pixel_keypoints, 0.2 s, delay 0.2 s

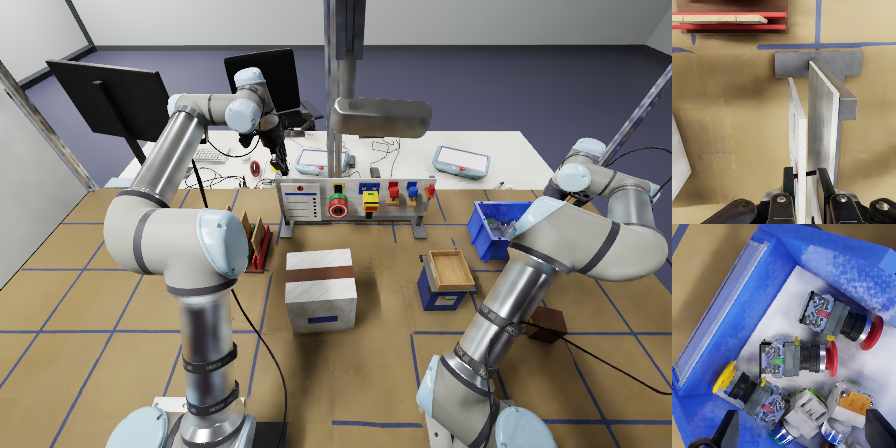R 764 -21 1102, -1 69 73, -83 39 -39, 87. L -176 -183 993, 17 66 73, 0 -74 67, 17. Camera 926, 0 -68 -73

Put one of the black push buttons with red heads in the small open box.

R727486497710502512692519510 L438375500450415503449427496
